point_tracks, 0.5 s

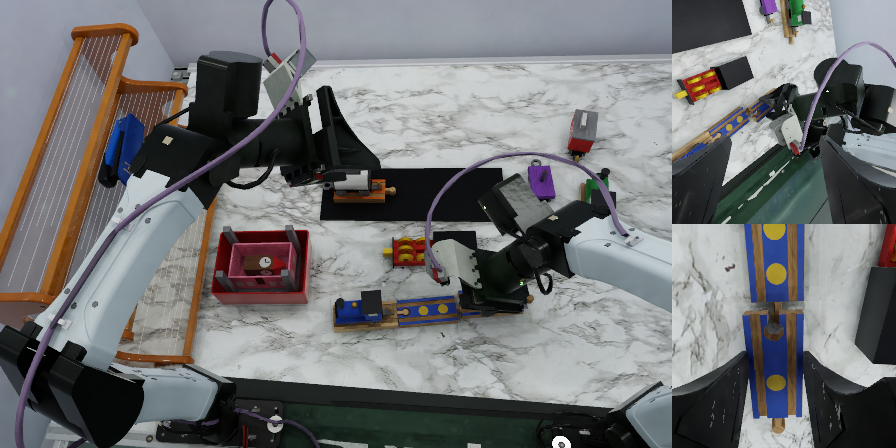R 234 120 850, -39 47 79, -5 -87 49, 44. L 24 -76 705, 82 -11 56, 54 -14 -83, 70. Camera 865, -12 -50 -86
0: (534.8, 269.1, 0.755)
1: (487.0, 318.8, 0.834)
2: (479.7, 281.1, 0.866)
10: (272.9, 172.1, 0.639)
11: (374.5, 158.1, 0.668)
12: (335.4, 174.1, 0.743)

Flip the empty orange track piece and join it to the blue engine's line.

0: (533.5, 270.4, 0.760)
1: (483.5, 306.3, 0.850)
2: (481.2, 294.5, 0.860)
10: (272.9, 172.0, 0.638)
11: (374.5, 158.1, 0.668)
12: (335.4, 174.1, 0.743)
